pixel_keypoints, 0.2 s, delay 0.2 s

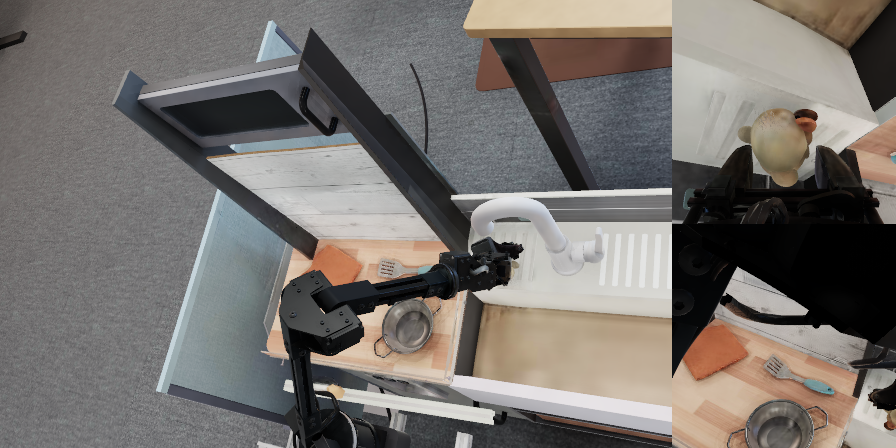R 259 54 977, 35 -7 93, -85 40 35, 48. Camera 913, -52 -41 -75

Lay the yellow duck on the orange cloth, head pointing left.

R649561501679533499637559501
